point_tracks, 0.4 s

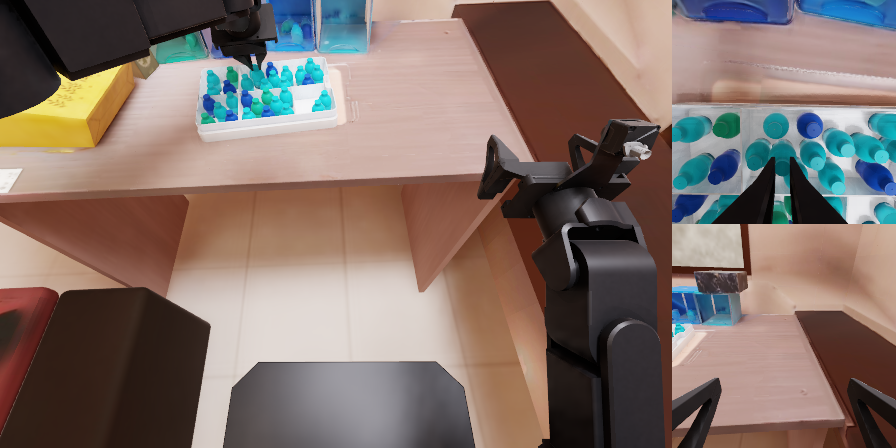R 249 -100 375, 2 -85 53, 100 0 -3, 99. L -153 -304 564, -5 19 98, 98 -16 8, 11. Base. Camera 400, -1 -50 -87
0: (573.5, 225.6, 0.311)
1: (486.3, 144.9, 0.377)
2: (583.2, 144.2, 0.373)
10: (237.5, 5.7, 0.446)
11: (263.0, 62.2, 0.565)
12: (246.5, 64.1, 0.562)
base: (0.000, 0.000, 0.000)

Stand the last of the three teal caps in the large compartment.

0: (573.5, 225.7, 0.311)
1: (486.3, 144.9, 0.377)
2: (583.2, 144.1, 0.373)
10: (240.1, 14.6, 0.456)
11: (263.1, 68.3, 0.575)
12: (249.6, 69.9, 0.573)
